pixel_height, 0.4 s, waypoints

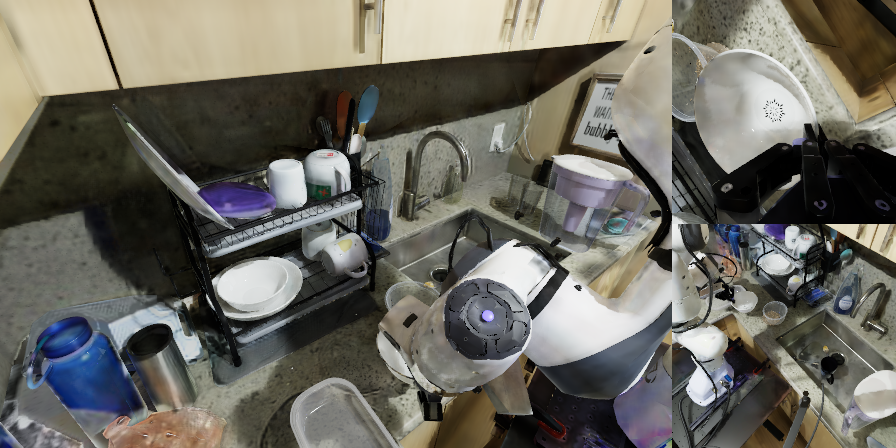R 134 527 341, 3 91 42, -5 42 -91, 5. Camera 803, -1 52 85, 100 2 0

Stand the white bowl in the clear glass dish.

R417385277501498500495
